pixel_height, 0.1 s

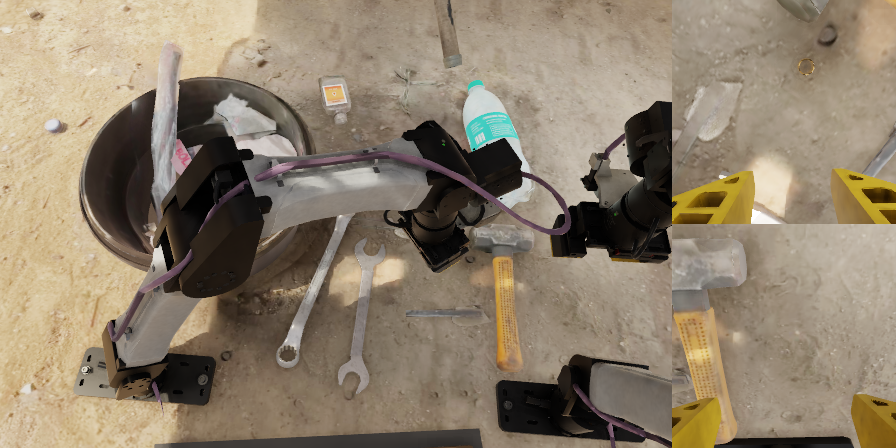R 355 604 282, 0 100 7, 100 1 -8, 68. L 142 652 315, 15 98 10, 50 2 -87, 39. Camera 734, 0 88 48, 100 1 0

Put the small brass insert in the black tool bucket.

R591252131500500500501 L448239083503510491501
